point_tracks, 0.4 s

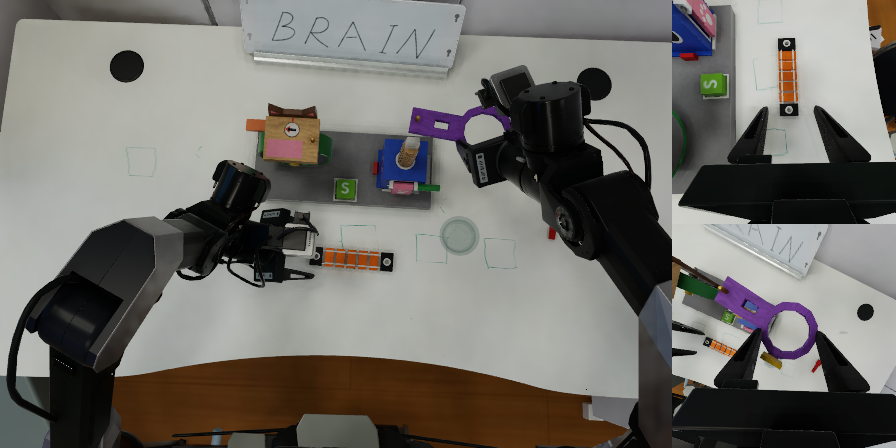R 199 -113 764, -18 -41 89, 95 -32 5, 74. L -44 46 915, 70 19 69, -10 98 -18, 65. Camera 951, 0 -17 -99
0: (534.3, 166.8, 0.657)
1: (455.7, 148.3, 0.762)
2: (523.3, 125.6, 0.766)
10: (246.0, 240.1, 0.832)
11: (305.0, 280.7, 0.908)
12: (310.8, 226.9, 0.922)

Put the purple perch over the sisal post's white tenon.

0: (517.9, 166.7, 0.665)
1: (454.0, 147.0, 0.771)
2: (490.5, 131.2, 0.774)
10: (246.0, 240.1, 0.832)
11: (305.0, 280.9, 0.907)
12: (310.9, 226.7, 0.922)
